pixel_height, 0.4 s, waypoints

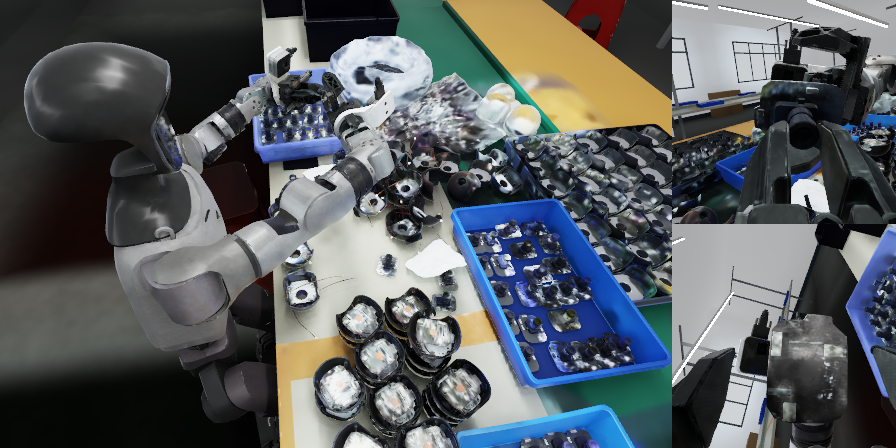R -7 398 661, -32 -3 95, 26 96 11, 80. L -31 407 676, 74 -30 -60, -59 13 -79, 15. Camera 697, 0 77 64, 100 0 0

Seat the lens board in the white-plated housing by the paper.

R334095298500500500501 L321094290500500500485
